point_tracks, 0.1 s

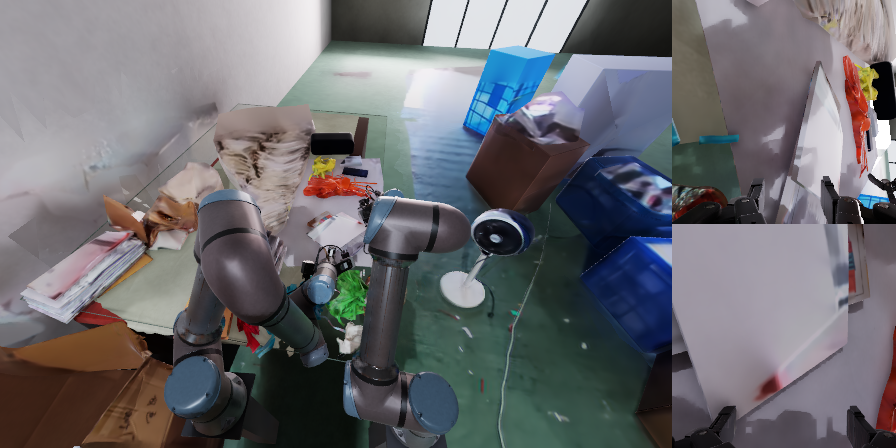R 133 -34 1259, -29 21 93, -39 -92 8, 87. L -18 135 1042, 9 -19 98, 19 -96 -20, 48. Camera 923, 1 -69 -72
0: (373.7, 210.9, 1.147)
1: (367.6, 227.2, 1.255)
2: (358.8, 207.1, 1.263)
10: (327.9, 267.8, 0.924)
11: (333.2, 249.4, 1.035)
12: (330.0, 265.1, 1.049)

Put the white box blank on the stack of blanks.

0: (373.7, 210.9, 1.147)
1: (367.6, 227.1, 1.255)
2: (358.8, 207.1, 1.263)
10: (329.0, 264.6, 0.945)
11: (334.0, 247.2, 1.056)
12: (331.0, 262.1, 1.069)
